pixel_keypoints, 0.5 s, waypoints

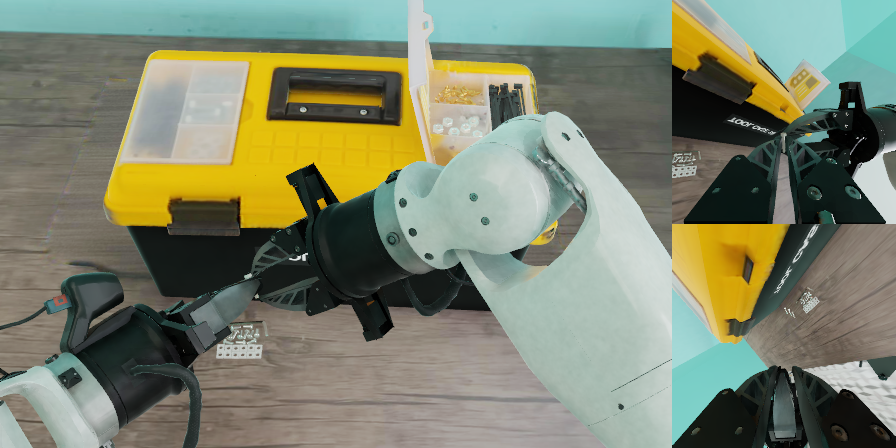R -63 50 713, -72 30 62, 43 90 7, 21. L -75 58 717, 70 -46 55, 53 -19 -83, 4. Camera 784, 0 -64 -77

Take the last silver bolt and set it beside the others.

R537524491418541492446628493 L279736485403617490394620485
